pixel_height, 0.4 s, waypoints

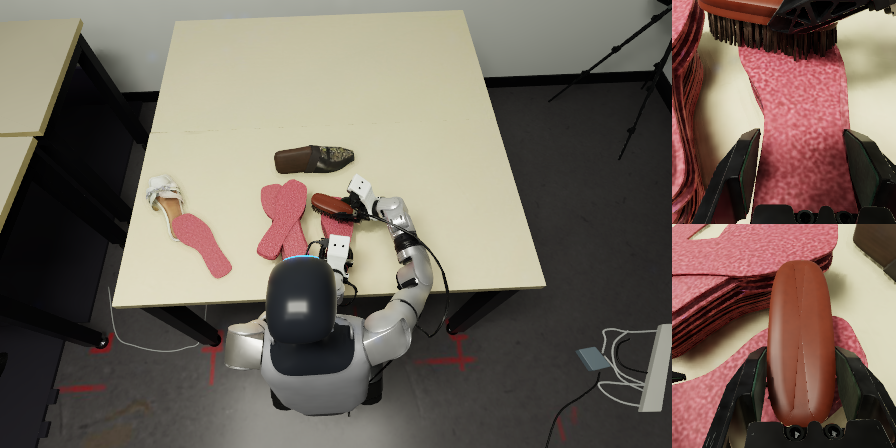R -2 936 530, -82 48 31, 38 5 92, 43. L -9 967 425, 6 49 87, 99 9 -12, 56. Camera 1031, -1 89 46, 100 1 0

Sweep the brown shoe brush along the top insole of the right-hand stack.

R337193089496529497457 L337247064500500500489
